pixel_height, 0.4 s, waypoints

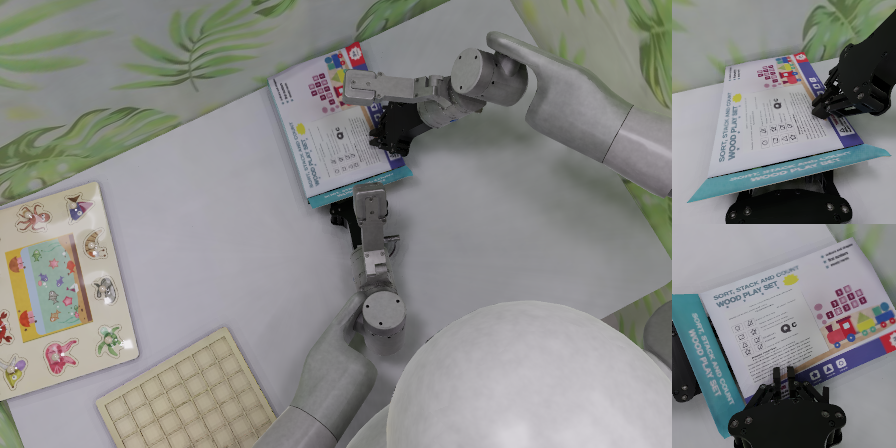R 66 1073 425, -52 86 3, 1 -2 100, 8. L 27 1103 356, -16 38 91, 99 1 17, 36. Camera 1124, 0 97 26, 100 0 0

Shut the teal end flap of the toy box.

R380143043498499498502 L357202026499500500491
